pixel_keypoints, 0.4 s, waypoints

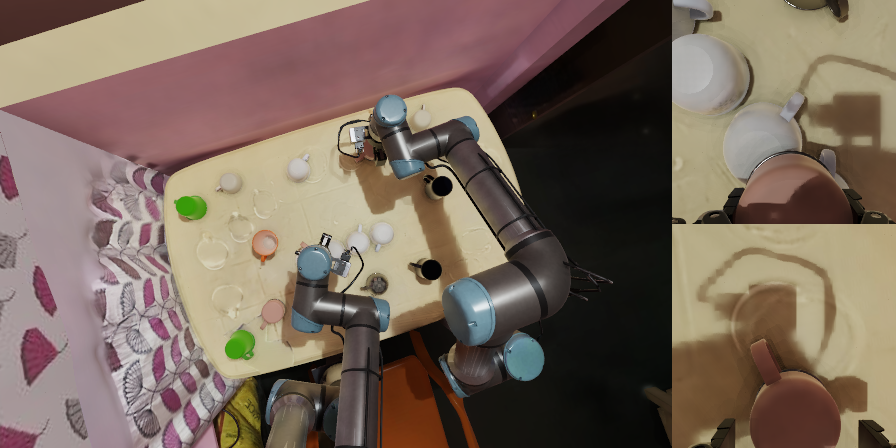R 123 -249 1124, -1 4 100, -15 -99 4, 88. L -50 99 1076, -1 5 100, -37 93 -5, 69. Camera 1162, 1 -5 -100

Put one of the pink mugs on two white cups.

R541373536539411532535367532 L482553489477574489490525490
